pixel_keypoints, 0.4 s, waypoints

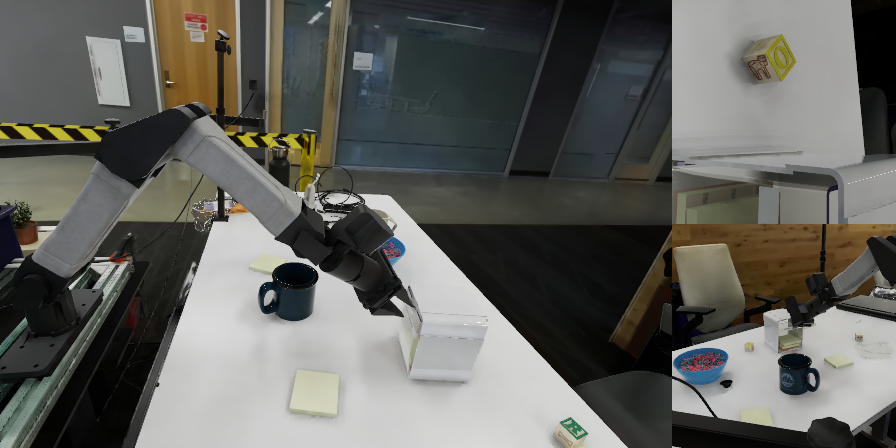R 128 158 618, 64 42 65, 71 -65 -28, 25. Camera 505, 10 -91 -41

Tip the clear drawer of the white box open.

R515613514541650514558634519
